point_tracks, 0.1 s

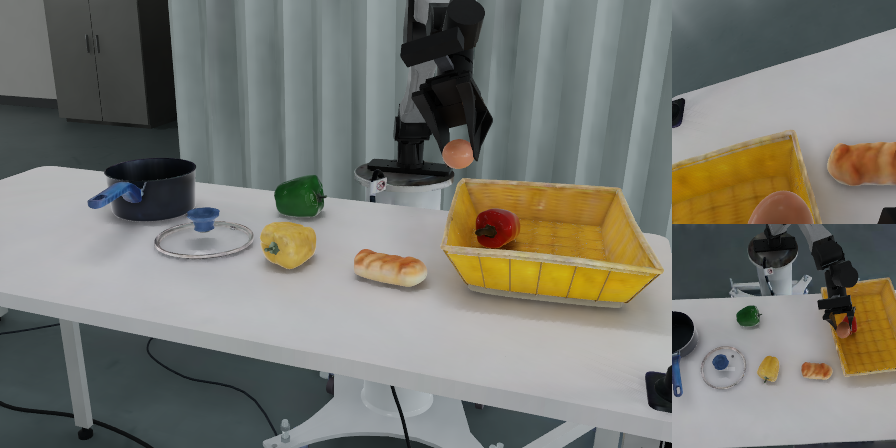R 192 -104 1054, -13 85 -51, -85 16 49, 41. Camera 441, 0 -94 -34
0: (464.7, 96.7, 1.115)
1: (481.1, 151.8, 1.039)
2: (443.4, 160.3, 1.069)

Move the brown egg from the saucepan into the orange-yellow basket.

0: (483.3, 113.5, 1.106)
1: (499.9, 173.1, 1.036)
2: (464.9, 179.7, 1.063)
